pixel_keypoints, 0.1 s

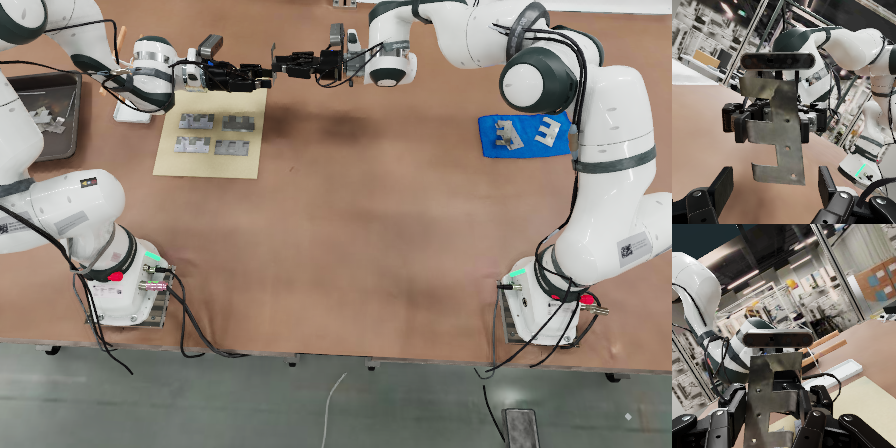R -155 -419 1087, -100 -3 0, 2 -63 78, 51. L -169 -388 1110, 100 5 -2, -5 63 -78, 76. Camera 1067, 2 -37 -93

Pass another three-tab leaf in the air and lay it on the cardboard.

R487264500440266507443257493 L393280500434292503439275497
